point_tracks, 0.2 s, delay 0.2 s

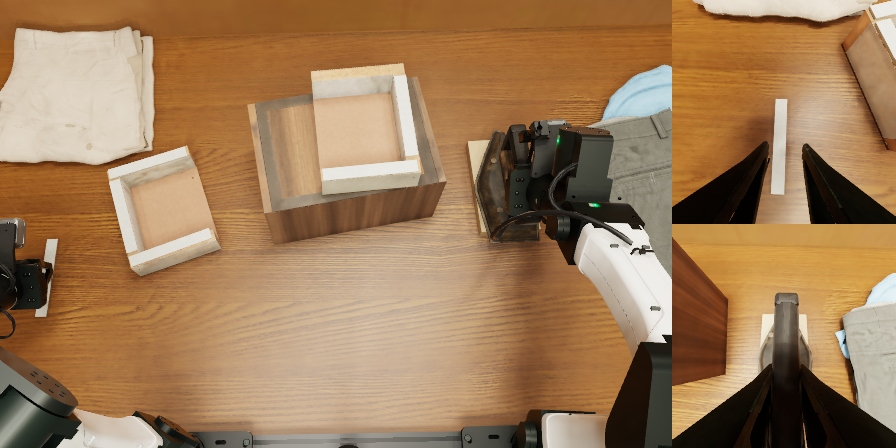R 288 -72 866, -3 -31 95, 100 -5 1, 26. L -470 72 886, 0 -22 97, 100 -4 -1, 36. Camera 907, -1 -35 -94
0: (555.6, 198.2, 0.753)
1: (509.5, 177.7, 0.866)
2: (539.7, 176.1, 0.867)
10: (-10.7, 296.7, 0.769)
11: (53.3, 269.3, 0.886)
12: (17.5, 270.7, 0.887)

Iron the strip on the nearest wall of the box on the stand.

0: (573.1, 178.7, 0.687)
1: (530.2, 163.1, 0.803)
2: (544.3, 162.4, 0.803)
10: (-10.8, 296.7, 0.769)
11: (53.0, 269.2, 0.886)
12: (17.7, 270.6, 0.887)
